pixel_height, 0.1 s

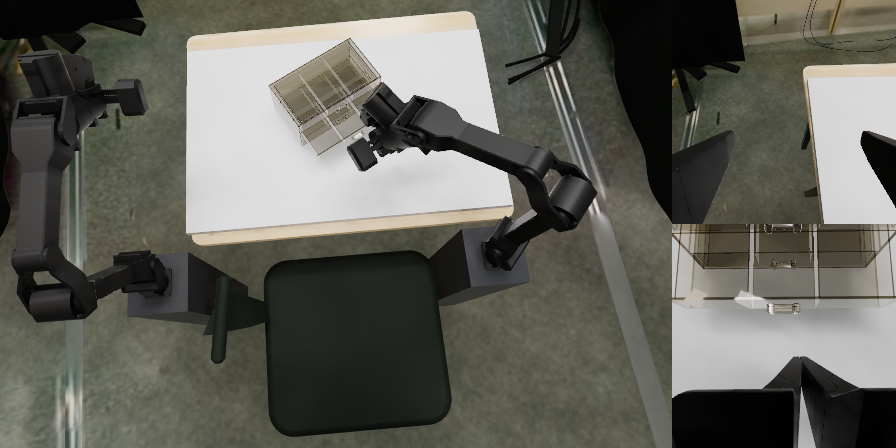R 89 891 434, -25 90 36, 82 0 57, 0. L -454 748 474, -5 66 75, 100 1 6, 86. Camera 1014, -1 97 26, 100 1 0

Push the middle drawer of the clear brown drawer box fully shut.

R379141118500500500500 L108089266500500500501
